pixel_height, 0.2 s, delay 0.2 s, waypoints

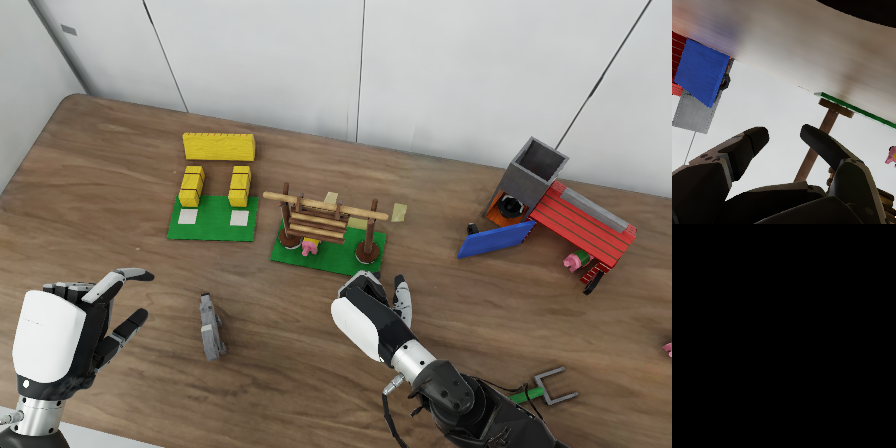R 81 718 292, 40 19 90, -86 40 30, 26, tips -8 132 178, -6 179 172, -12 129 110, -34 125 105, -51 127 109. L -248 599 217, 61 60 52, 25 -76 60, 45, tips 55 123 171, 51 189 164, 41 132 105, 62 129 97, 78 128 96. Camera 764, 0 88 48, 100 0 0

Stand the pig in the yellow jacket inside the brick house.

R350278050500487496511t500499500i500501500 L144297165499501500504t500500500i500500500m500500500r500500500l500500500
